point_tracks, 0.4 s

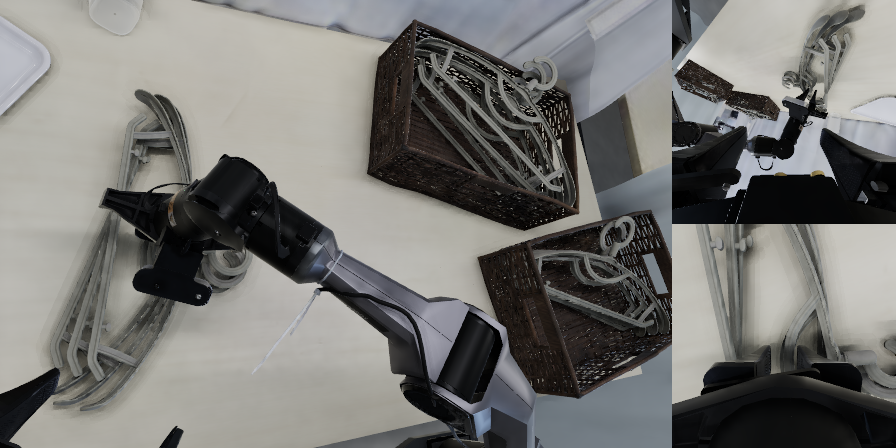R -223 9 621, -57 13 81, 79 33 51, 25. L -175 149 375, 20 -40 90, -89 -45 0, 99. Camera 684, 45 -27 -85
0: (191.0, 217.8, 0.524)
1: (141.6, 225.1, 0.610)
2: (176.3, 236.7, 0.633)
10: (-29.9, 585.5, 0.267)
11: (36.3, 384.6, 0.375)
12: (176.1, 454.3, 0.375)

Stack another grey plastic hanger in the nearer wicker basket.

0: (194.0, 223.6, 0.528)
1: (145.7, 231.1, 0.615)
2: (180.7, 242.7, 0.637)
10: (-29.8, 585.6, 0.267)
11: (36.1, 384.4, 0.375)
12: (176.8, 454.8, 0.375)
